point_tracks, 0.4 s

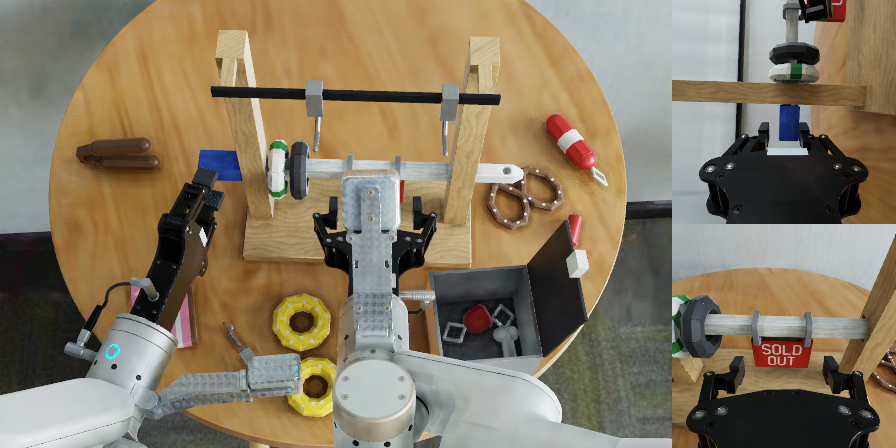R 37 -10 906, 4 -62 78, 100 0 -5, 69. L -118 -26 888, 31 -85 43, 5 47 88, 30. Camera 877, -2 -45 -89
0: (373.8, 301.7, 0.812)
1: (327.3, 213.1, 0.908)
2: (423.6, 213.3, 0.904)
10: (155.1, 312.7, 0.836)
11: (210.6, 208.9, 0.910)
12: (201.3, 182.0, 0.866)

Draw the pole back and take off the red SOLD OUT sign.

0: (367.4, 281.9, 0.847)
1: (325.4, 197.2, 0.943)
2: (417.9, 200.3, 0.939)
10: (162.3, 282.7, 0.857)
11: (214.9, 181.8, 0.929)
12: (207.4, 155.6, 0.885)
